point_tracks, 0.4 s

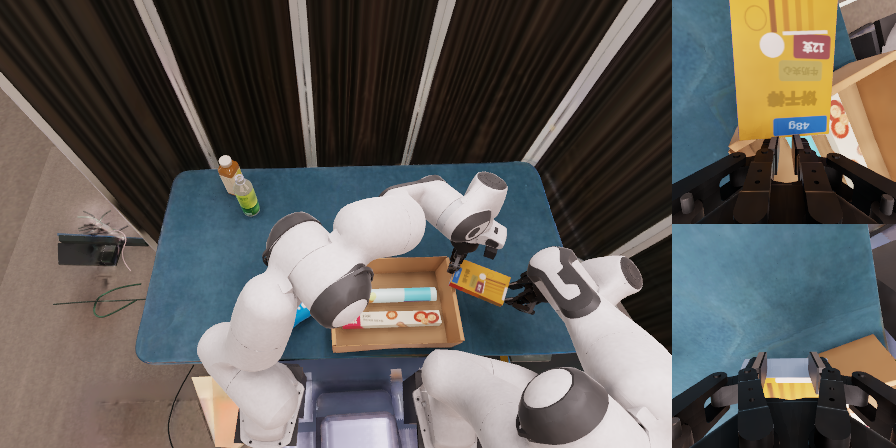R 494 194 1072, -33 29 90, -43 80 -42, 38. L 338 122 1107, -5 67 74, -42 66 -63, 13. Camera 1205, -1 -47 -88
0: (547.6, 287.3, 0.965)
1: (514.8, 284.4, 1.085)
2: (509.9, 302.7, 1.060)
10: (465.2, 239.6, 1.018)
11: (451.6, 270.5, 1.097)
12: (454.2, 262.2, 1.117)

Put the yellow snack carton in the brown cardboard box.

0: (525.8, 282.1, 0.971)
1: (493.1, 281.7, 1.089)
2: (491.4, 301.2, 1.062)
10: (442.0, 247.2, 1.008)
11: (433.6, 278.6, 1.085)
12: (434.7, 269.4, 1.106)
